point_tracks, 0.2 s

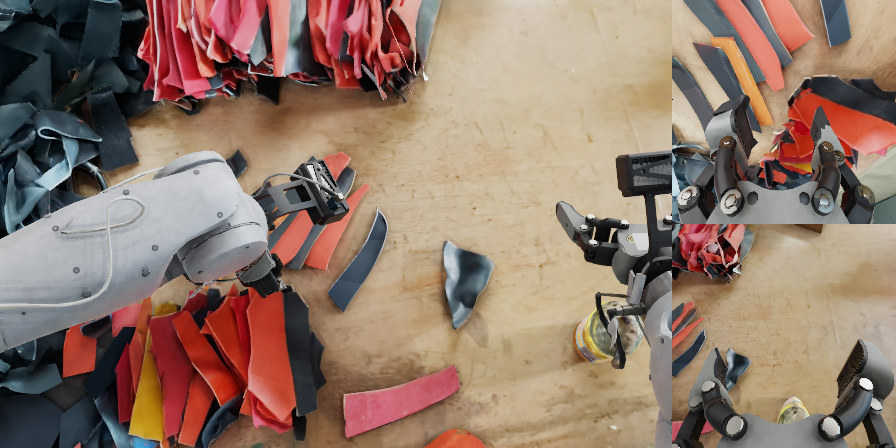R 297 -28 860, -10 -63 77, 99 -11 5, 121. L -86 45 965, 12 20 97, 47 85 -24, 61. Camera 1025, 0 -27 -96
0: (663.9, 274.3, 0.768)
1: (551.5, 204.8, 0.857)
2: (681.3, 190.7, 0.864)
10: (240.0, 243.5, 0.848)
11: (279.0, 291.5, 0.955)
12: (248.6, 232.8, 0.974)

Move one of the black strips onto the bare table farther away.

10: (213.4, 219.3, 0.856)
11: (256.7, 267.8, 0.964)
12: (224.5, 210.4, 0.982)
